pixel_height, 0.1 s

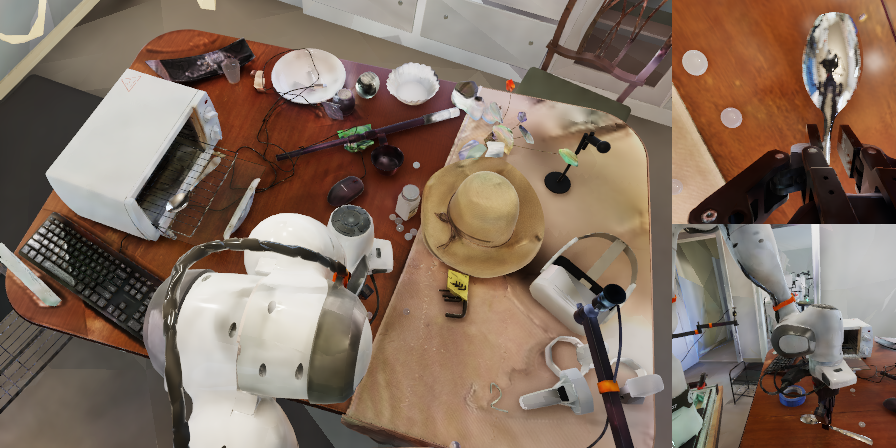R 27 1074 388, -1 100 -1, -71 0 70, 16. Camera 1114, 0 89 46, 100 0 0

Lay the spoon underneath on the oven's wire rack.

R332270097503493502484
